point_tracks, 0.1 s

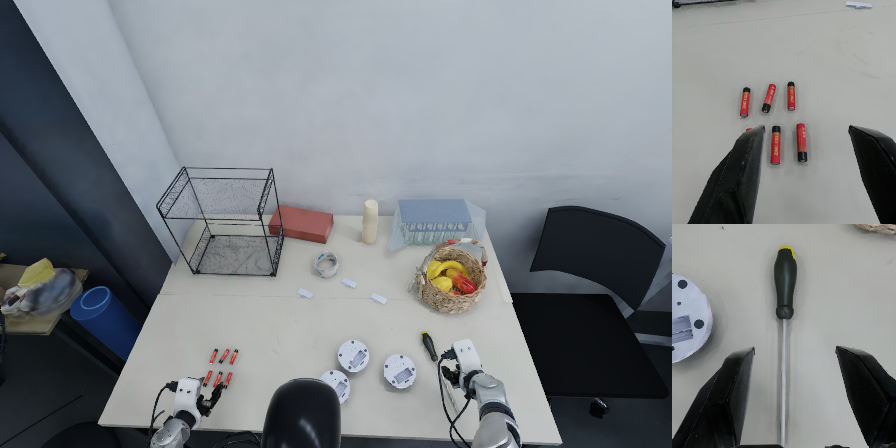R 302 371 882, -14 7 99, 97 -19 15, 49. L -321 408 874, 19 -33 92, 98 12 -16, 49. Camera 1000, -3 -69 -72
0: (477.5, 384.9, 0.764)
1: (440.0, 369.9, 0.877)
2: (464.3, 363.3, 0.887)
10: (183.3, 422.9, 0.763)
11: (224.0, 384.8, 0.868)
12: (199.4, 379.6, 0.879)

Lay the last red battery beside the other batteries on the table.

0: (478.6, 385.5, 0.763)
1: (440.9, 369.9, 0.877)
2: (465.4, 363.6, 0.887)
10: (183.4, 423.3, 0.763)
11: (224.0, 385.0, 0.869)
12: (199.4, 380.0, 0.880)
